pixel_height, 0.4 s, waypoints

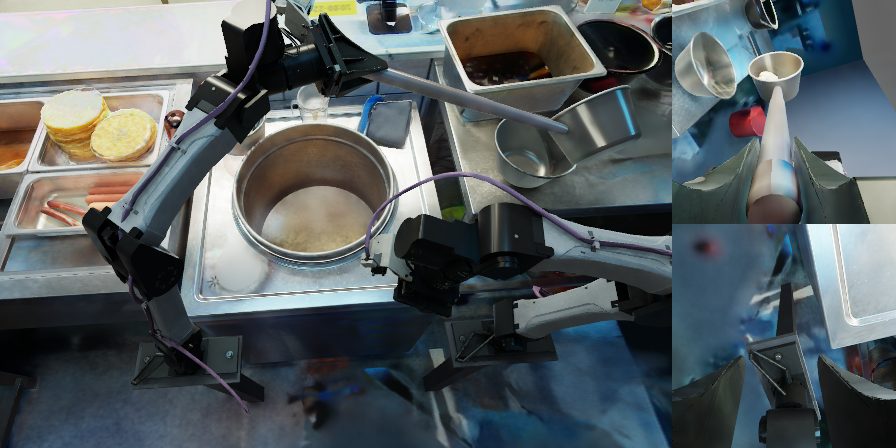R 146 677 224, -35 93 6, 20 1 98, 54. L 55 425 511, 90 6 44, 22 -92 -33, 25. Camera 1152, -1 88 48, 100 2 0

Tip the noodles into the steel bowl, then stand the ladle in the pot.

R424294475500500500501 L371085696498500501475
